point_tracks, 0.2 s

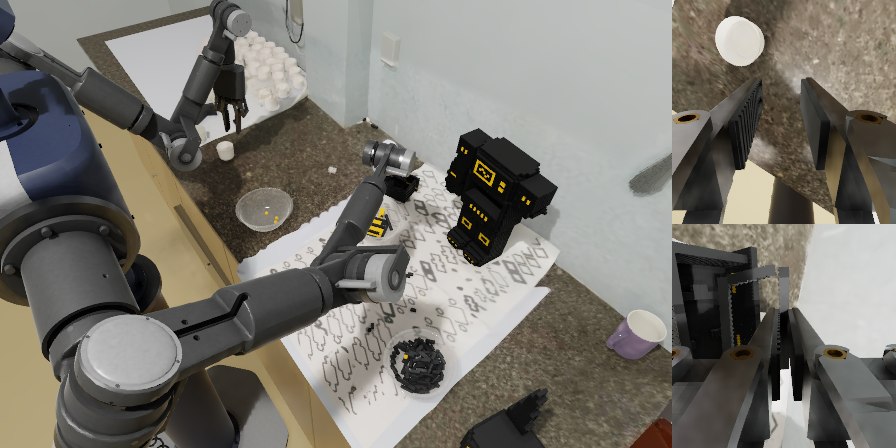R 176 -177 1271, 31 -8 95, 39 -90 -20, 5. L -302 -283 1320, -8 68 73, 97 23 -11, 26. Camera 933, 0 -67 -74
0: (390.2, 158.9, 1.157)
1: (396.7, 165.4, 1.274)
2: (400.4, 157.2, 1.269)
10: (229.3, 90.8, 1.232)
11: (240.5, 129.0, 1.317)
12: (225.7, 125.8, 1.322)

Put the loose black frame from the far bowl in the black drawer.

0: (389.5, 160.0, 1.160)
1: (396.2, 165.5, 1.276)
2: (399.3, 158.8, 1.271)
10: (229.4, 90.8, 1.232)
11: (241.0, 129.1, 1.317)
12: (225.2, 125.7, 1.322)
